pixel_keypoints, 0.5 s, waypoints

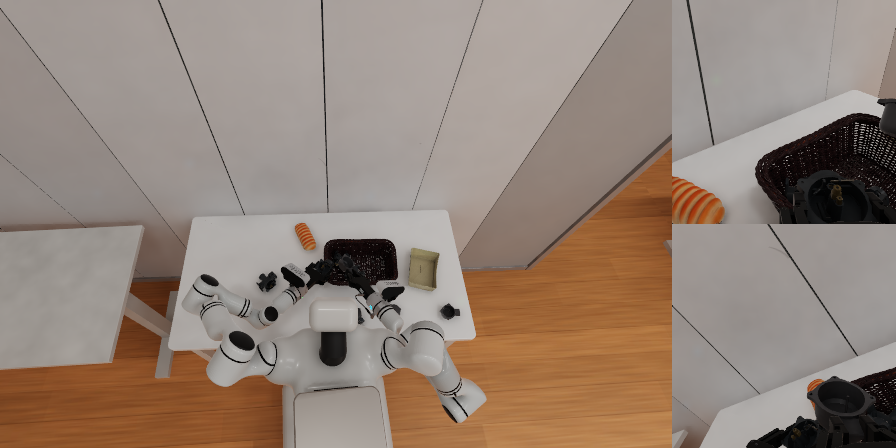R 54 176 1308, -50 -52 69, 78 8 62, 20. L -49 171 1383, 52 -37 77, 80 51 -31, 54. Camera 1444, 0 -51 -86

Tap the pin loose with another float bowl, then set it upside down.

R561635504543597514545601505 L469590500491571505484563496
